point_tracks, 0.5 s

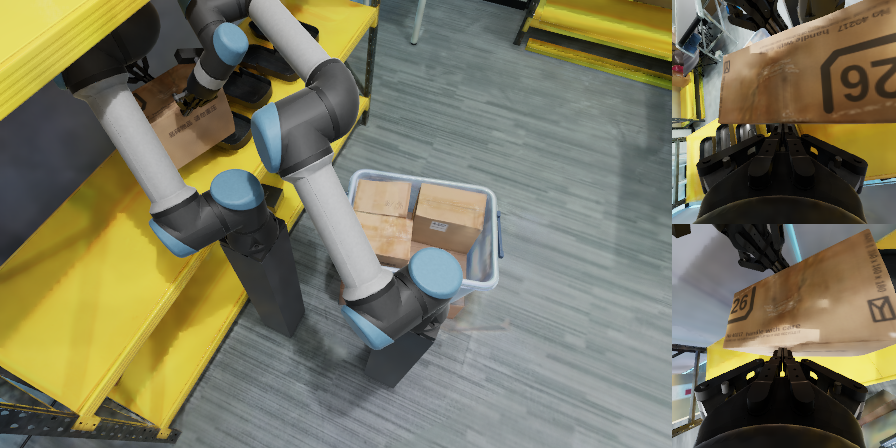R -407 -311 1084, -62 32 72, 63 -34 70, 1. L -536 -413 1149, 54 42 73, -64 76 4, 1. Camera 1076, 0 -50 -87
0: (203.4, 84.6, 0.998)
1: (183.2, 110.3, 1.077)
2: (190.1, 109.3, 1.092)
10: (110.4, 50.1, 1.062)
11: (147.8, 83.6, 1.150)
12: (152.4, 77.8, 1.149)

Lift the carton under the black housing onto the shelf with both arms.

0: (165.6, 122.0, 0.975)
1: (145.1, 151.0, 1.041)
2: (150.9, 148.4, 1.056)
10: (45.9, 107.0, 0.983)
11: (93.4, 132.9, 1.080)
12: (96.6, 126.2, 1.081)
